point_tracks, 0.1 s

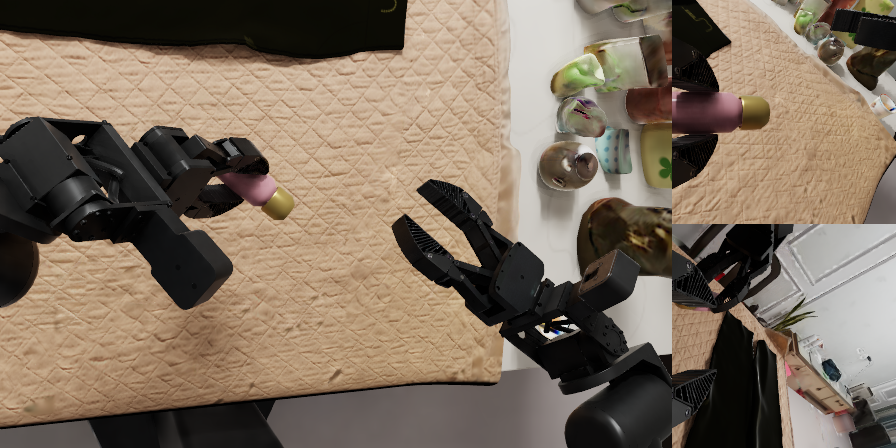R 88 -18 666, -76 -65 -7, 50 -64 59, 56. L -103 -50 675, 43 -6 90, -64 68 35, 38. Camera 870, 37 10 -92
0: (497.5, 277.8, 0.674)
1: (401.6, 229.5, 0.644)
2: (430.6, 186.3, 0.688)
10: (169.9, 178.6, 0.567)
11: (227.9, 197.5, 0.685)
12: (258.8, 160.4, 0.665)

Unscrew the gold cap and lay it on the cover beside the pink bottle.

0: (489.7, 307.5, 0.662)
1: (389.4, 268.5, 0.627)
2: (414.4, 219.1, 0.673)
10: (202.3, 196.1, 0.546)
11: (278.9, 193.3, 0.652)
12: (299.2, 166.4, 0.629)
